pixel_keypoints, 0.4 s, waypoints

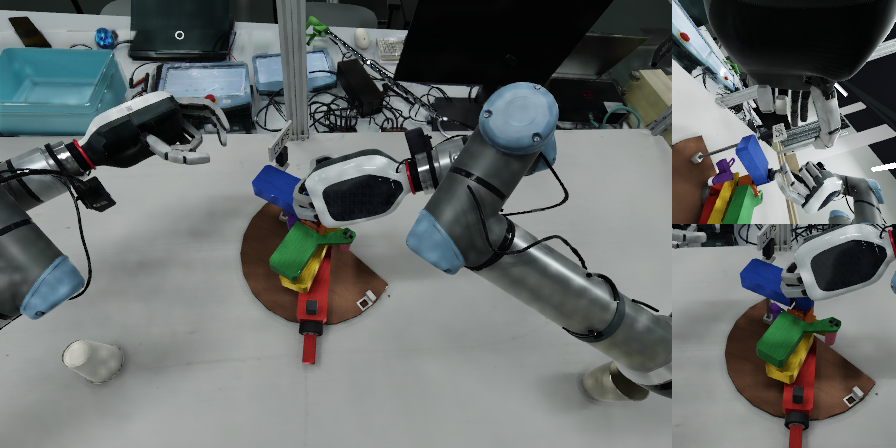R -25 -62 707, -23 3 97, -93 29 -22, 74, tips -28 93 199, -28 181 198, -52 159 185, -19 106 114, -62 116 85. L -211 -140 624, 91 7 -42, -31 77 -55, 59, tips -66 -93 182, -64 -171 185, -84 -159 173, -37 -102 119, -79 -117 77. Camera 844, 5 -50 -86

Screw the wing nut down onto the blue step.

R500439503508444502464462503t500501500i500500500m500500500r500500500 L325379500362402498386353502t500499500i500501500r500500500
